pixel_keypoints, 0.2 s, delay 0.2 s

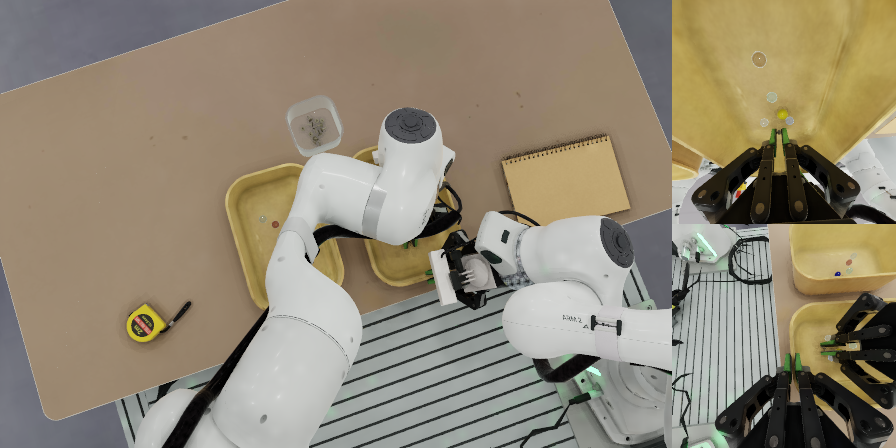R 168 86 1184, -58 18 79, -28 -96 1, 5. L 128 28 1226, 9 46 88, 98 -22 1, 7. Camera 1251, 0 -13 -99

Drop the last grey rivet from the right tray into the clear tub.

R652561500601584500597567500 L549408454555460460543464460
